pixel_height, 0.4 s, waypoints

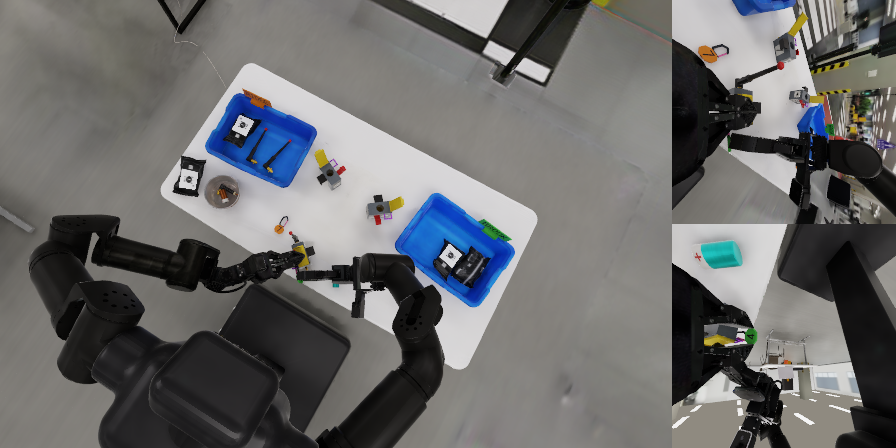R -109 1085 25, -93 36 -3, -36 -93 6, 31. L -117 1060 84, 80 54 27, 33 0 -94, 0. Camera 1152, 0 98 17, 100 0 0

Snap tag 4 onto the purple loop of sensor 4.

R303278072509500504469 L299257087499499502500
